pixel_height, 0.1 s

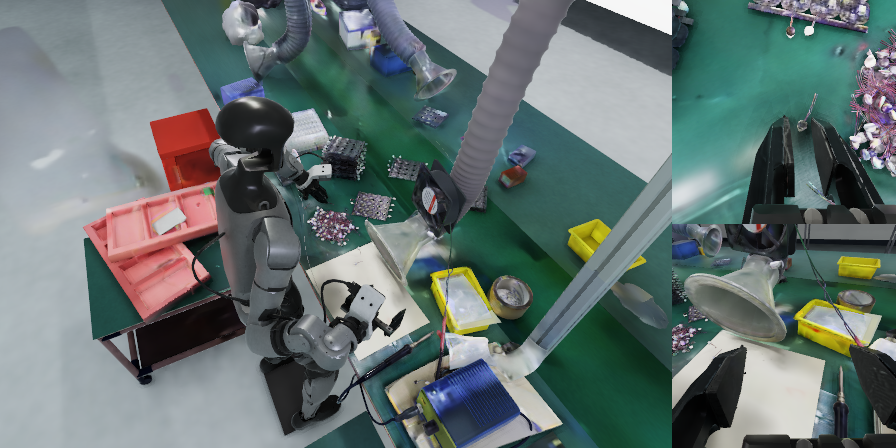R 101 729 440, 63 25 73, 75 3 -66, 80. L -36 881 895, 62 78 -1, -2 1 -100, 17. Camera 892, 0 74 67, 100 0 0

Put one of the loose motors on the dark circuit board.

L325199009499500502499
